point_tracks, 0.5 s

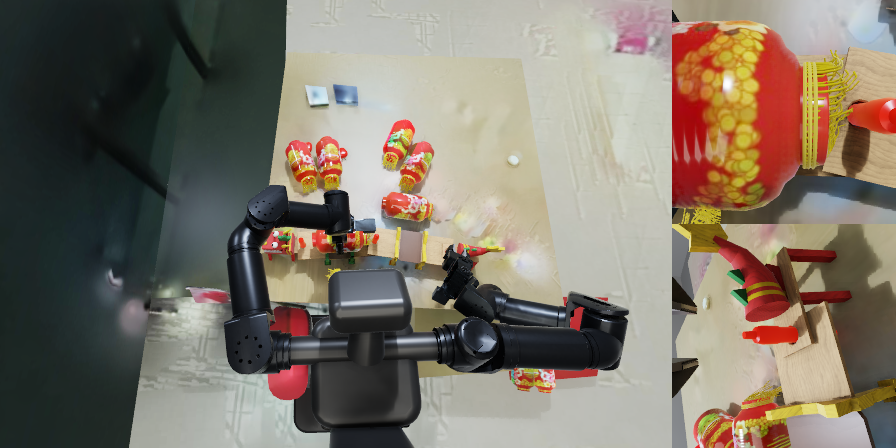R 426 95 1120, 34 -38 86, -88 -44 15, 34. L 12 60 1250, 1 33 95, 5 94 -33, 104. Camera 1326, -1 -32 -95
0: (457.5, 268.2, 1.016)
1: (465.2, 254.7, 1.115)
2: (450.7, 247.7, 1.124)
10: (338.9, 229.9, 1.137)
11: (340.0, 255.0, 1.230)
12: (338.2, 224.4, 1.270)

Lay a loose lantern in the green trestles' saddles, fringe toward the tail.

0: (457.5, 268.2, 1.016)
1: (465.3, 254.8, 1.116)
2: (450.5, 247.6, 1.124)
10: (339.1, 230.8, 1.145)
11: (340.1, 255.9, 1.237)
12: (338.3, 225.0, 1.279)
